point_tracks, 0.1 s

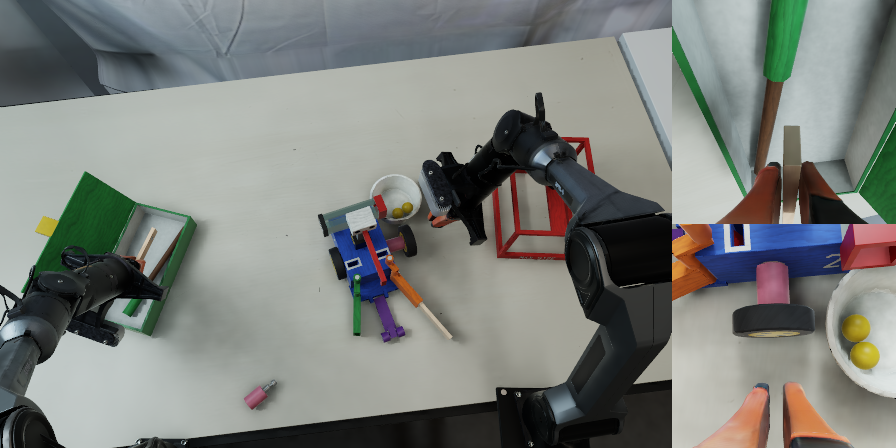R 170 -8 851, -38 50 78, -23 -86 45, 0. L -333 70 839, 8 -12 99, -94 -33 4, 5. Camera 867, -4 -39 -92
0: (479.7, 178.1, 0.758)
1: (439.0, 224.2, 0.846)
2: (435.1, 214.0, 0.855)
10: (95.0, 283.6, 0.720)
11: (128.1, 263.6, 0.839)
12: (142.3, 268.7, 0.838)

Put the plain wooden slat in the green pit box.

0: (479.6, 178.1, 0.758)
1: (439.0, 224.2, 0.846)
2: (435.1, 214.0, 0.855)
10: (93.3, 284.2, 0.733)
11: (131.1, 267.5, 0.852)
12: (142.1, 270.0, 0.850)
